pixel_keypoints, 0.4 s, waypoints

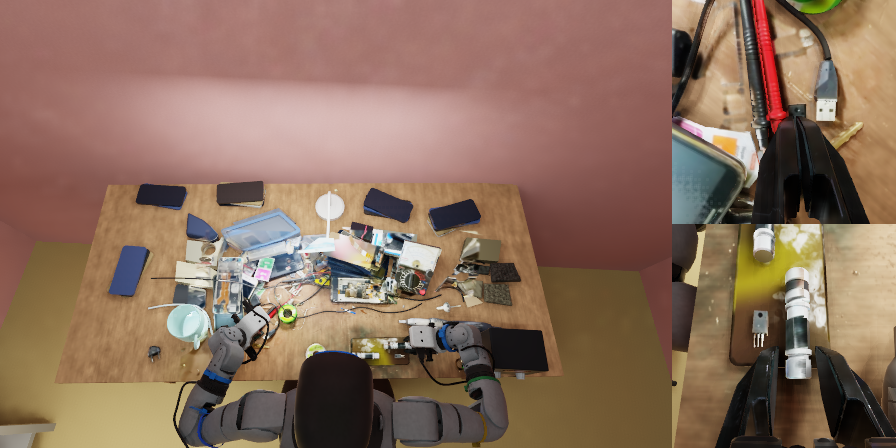R 191 322 1041, -69 33 64, -2 -90 44, 24. L -209 294 1049, 29 16 94, 67 67 -32, 1. Camera 1092, 1 -43 -90

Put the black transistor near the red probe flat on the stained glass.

R610671500572692502570670498 L399671498427672495417654501
